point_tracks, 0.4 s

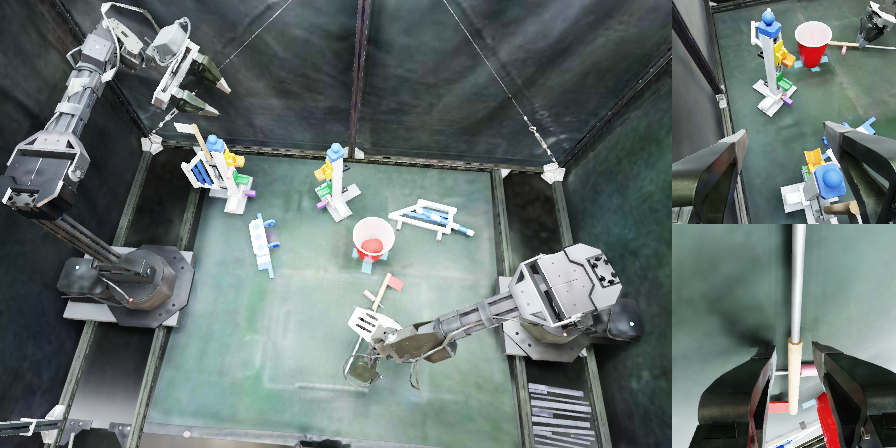R 86 230 960, -14 1 99, -86 -49 -12, 27. L -241 -258 822, 81 44 39, -28 87 -40, 60. Camera 984, 1 -42 -91
0: (384.1, 331.0, 0.842)
1: (379.4, 322.5, 0.963)
2: (362.9, 313.5, 0.957)
10: (164.8, 66.8, 0.775)
11: (213.3, 115.3, 0.806)
12: (228.3, 86.9, 0.838)

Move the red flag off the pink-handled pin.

0: (383.8, 331.2, 0.845)
1: (378.2, 322.2, 0.966)
2: (363.5, 314.2, 0.961)
10: (164.8, 66.7, 0.775)
11: (213.1, 115.5, 0.806)
12: (228.3, 86.7, 0.838)
